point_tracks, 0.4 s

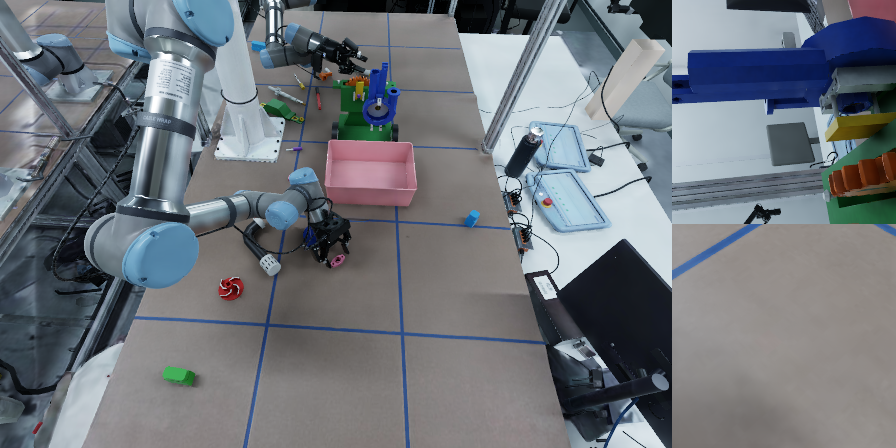R 6 115 1132, 33 80 50, -75 54 -38, 75. L 102 -598 1300, 88 45 -13, -11 46 88, 44. Camera 1012, 0 -57 -82
0: (325.3, 230.0, 1.073)
1: (348.6, 250.8, 1.151)
2: (327.0, 267.7, 1.114)
10: (334.9, 52.5, 1.315)
11: (361.7, 72.1, 1.328)
12: (364.7, 57.2, 1.272)

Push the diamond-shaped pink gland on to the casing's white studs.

0: (325.5, 230.5, 1.075)
1: (348.7, 251.4, 1.152)
2: (327.5, 268.3, 1.115)
10: (334.8, 52.5, 1.315)
11: (361.6, 72.1, 1.328)
12: (364.6, 57.1, 1.271)
